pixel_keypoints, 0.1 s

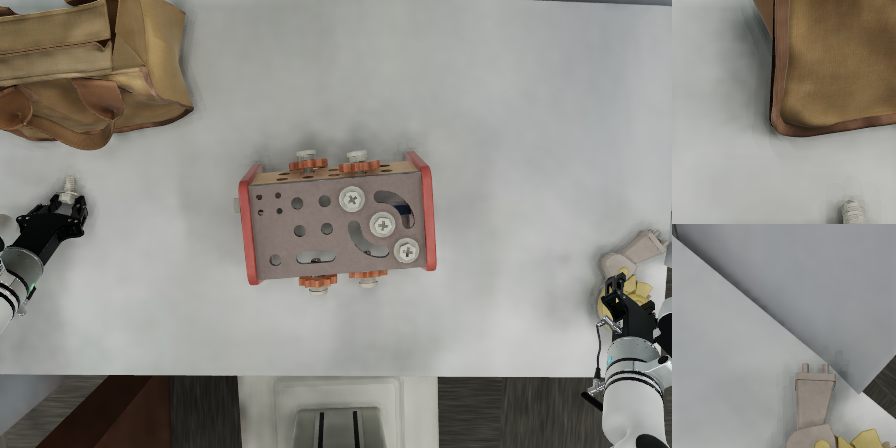R 418 102 783, 43 -41 80, 71 70 -2, 50. L -408 -29 843, 3 -58 81, 100 5 0, 32. Camera 858, 0 13 -99

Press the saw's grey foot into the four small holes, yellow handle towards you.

R794682500776579500814636500 L195545498246473498221471498
